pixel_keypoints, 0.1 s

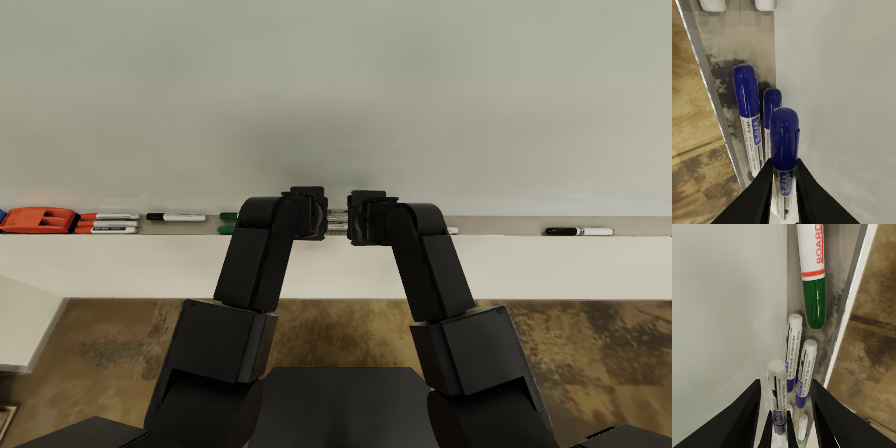R 42 -17 637, -21 -7 97, -1 100 7, 38. L -39 -25 651, 17 -6 98, 0 -100 -6, 17. Base. Camera 622, 0 -50 -87

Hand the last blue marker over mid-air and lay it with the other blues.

R539493500520470500519507500 L470489503485476503484497502 B500500500
